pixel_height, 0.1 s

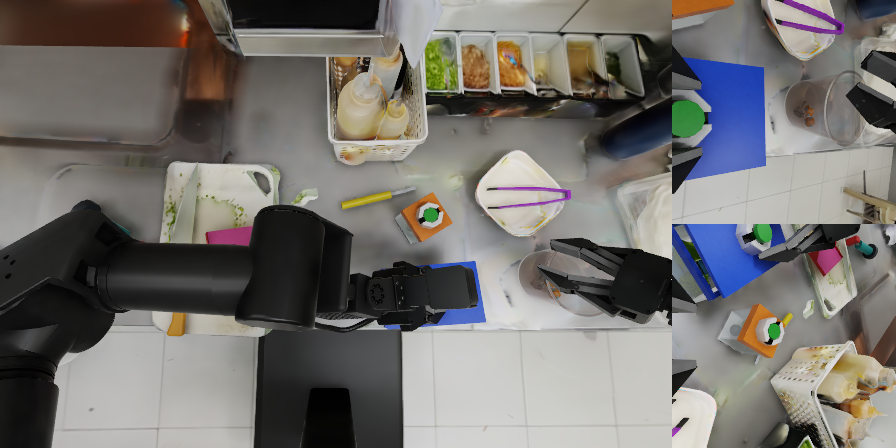R 336 496 15, -66 64 39, 51 0 86, 36. L 165 547 -40, 71 70 -3, 7 -12 -99, 44. Camera 707, 1 99 14, 100 -1 0

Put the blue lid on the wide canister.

R555260211500500500501 L430293158500500500487
